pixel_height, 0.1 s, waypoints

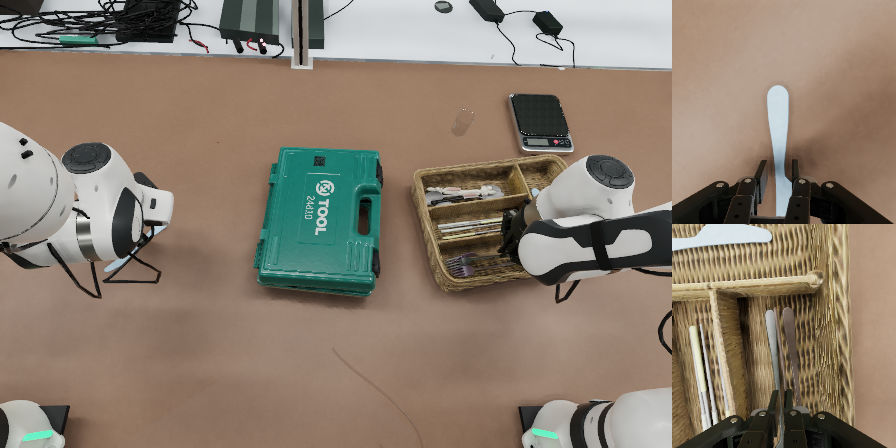R 425 844 371, -1 100 0, 16 0 -99, 9. L -391 884 396, -2 100 0, 75 2 -66, 27. Camera 903, 5 89 45, 100 -6 0

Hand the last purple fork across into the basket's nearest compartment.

R505252060501501500491 L137239026500501497499
